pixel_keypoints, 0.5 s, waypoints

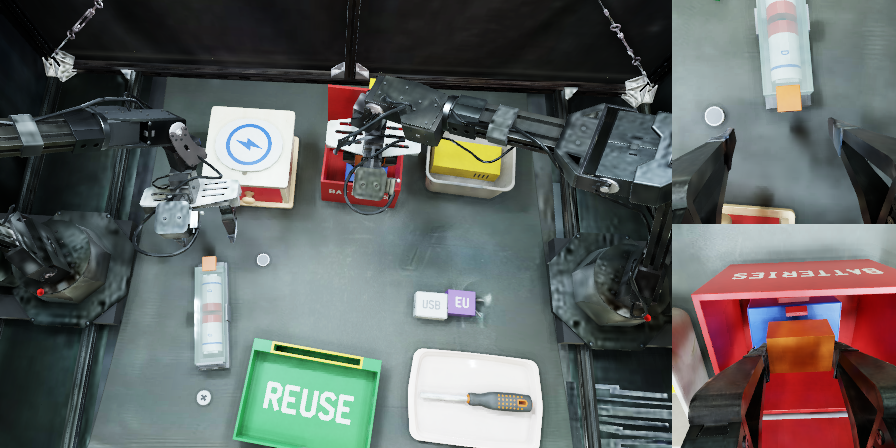R 56 -110 911, -2 30 95, -99 -11 1, 43. L -216 26 868, 7 76 65, -100 8 1, 71. Camera 923, 1 -30 -95

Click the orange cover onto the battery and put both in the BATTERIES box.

R539364513547414511519408511 L357441519342531509398525514
